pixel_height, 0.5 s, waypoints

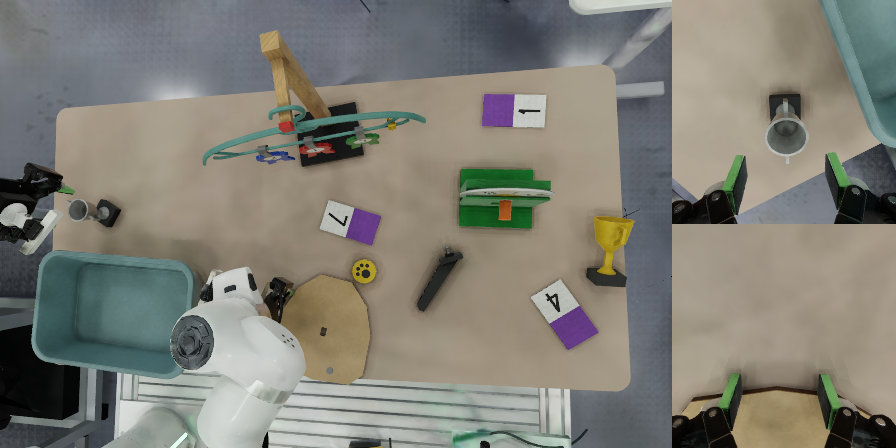R -279 853 -121, 0 100 0, 44 0 90, 71. L -690 722 82, 0 100 0, -50 0 -86, 70. Camera 860, -19 98 6, 98 19 0

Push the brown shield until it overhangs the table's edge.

R299328007500478500499 L060207138500500500501
